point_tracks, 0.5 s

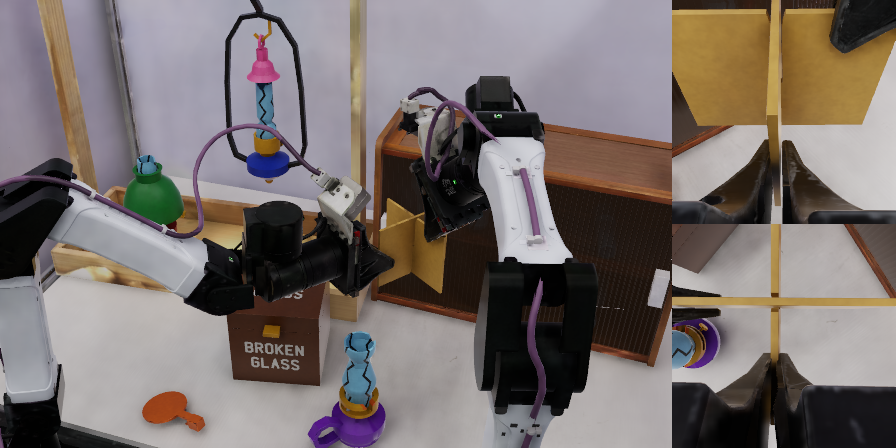R 129 7 1054, -40 27 88, 82 -31 47, 4. L 67 48 1078, 82 -28 50, 57 44 -69, 4. Camera 884, 0 -83 -55
0: (480.7, 203.1, 0.949)
1: (424.3, 231.8, 1.048)
2: (437.7, 226.2, 1.060)
10: (311.7, 285.5, 1.018)
11: (389.5, 262.4, 1.070)
12: (379.0, 254.2, 1.086)

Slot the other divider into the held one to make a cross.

0: (480.8, 202.9, 0.949)
1: (425.6, 230.9, 1.050)
2: (436.9, 226.2, 1.059)
10: (311.4, 287.6, 1.018)
11: (393.2, 268.2, 1.064)
12: (373.8, 253.2, 1.094)
